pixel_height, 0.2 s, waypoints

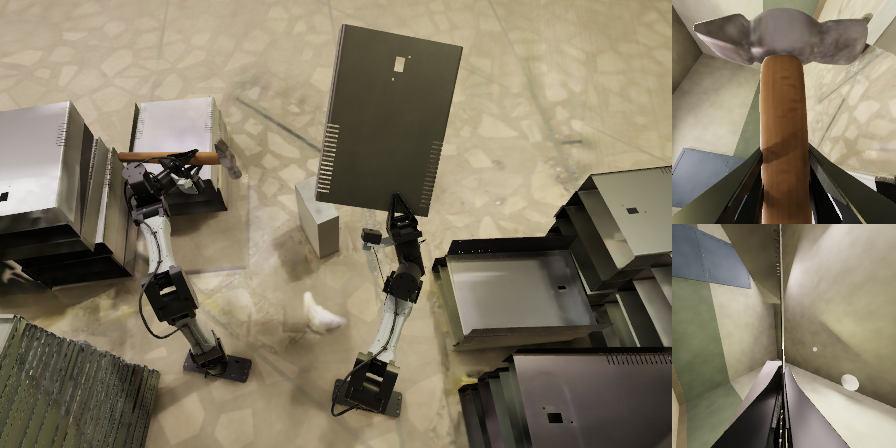R 137 825 579, -25 -71 66, 8 -70 -71, 2. L -397 967 819, 65 1 76, 22 95 -20, 39. Camera 1364, 0 85 53, 100 0 0

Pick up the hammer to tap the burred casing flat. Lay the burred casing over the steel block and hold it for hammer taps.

R389207471467486507498 L197158398500500500461
